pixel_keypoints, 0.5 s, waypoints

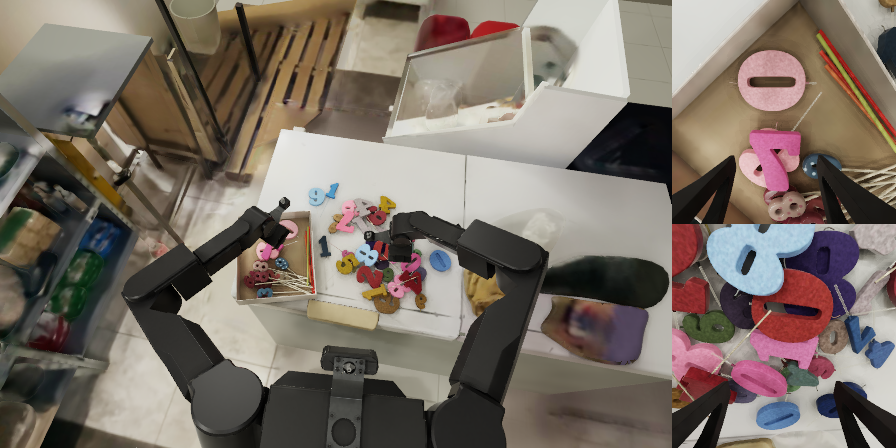R 197 74 1163, 10 38 92, 10 -92 37, 80. L -194 36 1175, 11 27 96, 82 53 -24, 64. Camera 1140, 1 -47 -89

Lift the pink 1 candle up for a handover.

R562516516561557516558516513 L428502501448527501430507500
